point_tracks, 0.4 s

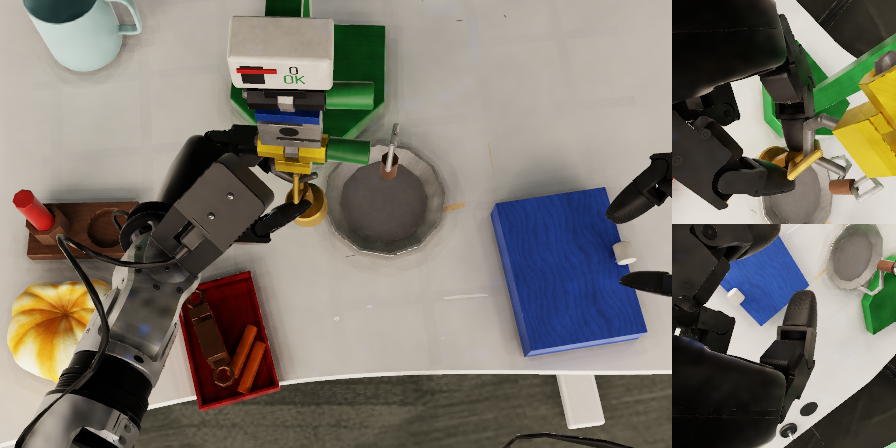R 217 16 625, -71 30 64, -8 -93 35, 38, tips 2 58 132, 0 107 127, -44 44 62. L -32 -27 717, 83 12 55, 7 95 -31, 14, tips 18 -71 128, 17 -89 130, -33 -36 59. Camera 777, 0 -35 -94
0: (801.0, 193.6, 0.548)
1: (636.8, 283.0, 0.615)
2: (621.2, 208.6, 0.635)
3: (0.002, 0.058, 0.132)
4: (0.000, 0.107, 0.127)
5: (-0.044, 0.044, 0.062)
10: (166.1, 171.4, 0.652)
11: (299.5, 211.5, 0.712)
12: (297.2, 173.8, 0.723)
13: (0.018, -0.071, 0.128)
14: (0.017, -0.089, 0.130)
15: (-0.033, -0.036, 0.059)

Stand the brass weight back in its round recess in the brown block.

0: (800.8, 193.7, 0.548)
1: (637.6, 287.0, 0.614)
2: (620.4, 205.3, 0.636)
3: (0.002, 0.059, 0.132)
10: (169.2, 174.4, 0.655)
11: (315.2, 195.9, 0.695)
12: (313.5, 173.6, 0.702)
